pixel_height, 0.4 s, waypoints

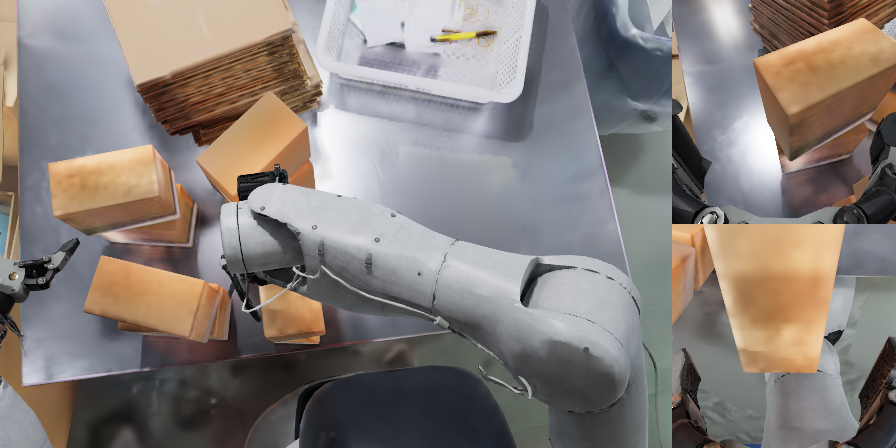R -67 926 145, 0 100 0, 99 0 15, 120. L -440 933 215, 27 25 93, 96 1 -29, 120. Camera 1261, 0 97 23, 100 0 0

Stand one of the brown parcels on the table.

R286272335500500500500
